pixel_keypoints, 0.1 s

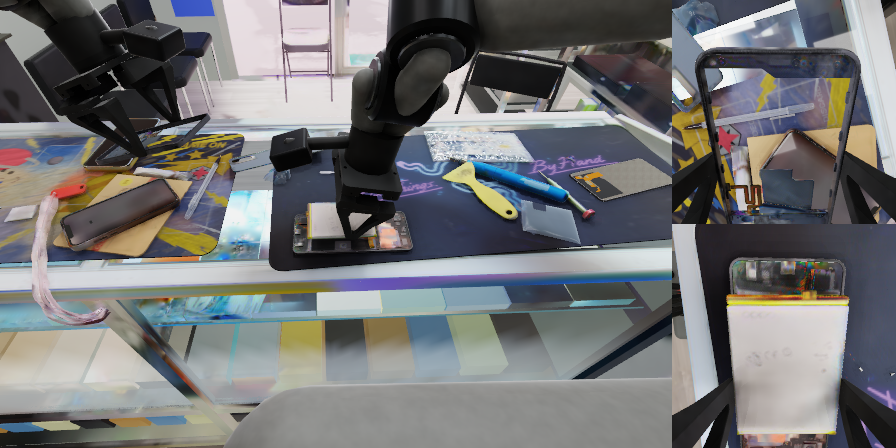R 19 -13 443, -19 67 72, -6 -74 67, 64. L -235 -120 434, 33 71 62, -25 70 -67, 75. Base. Camera 356, 0 -68 -73

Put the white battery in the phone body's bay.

R540377513518523514513461506 L248219500300392505341339496 B500500500
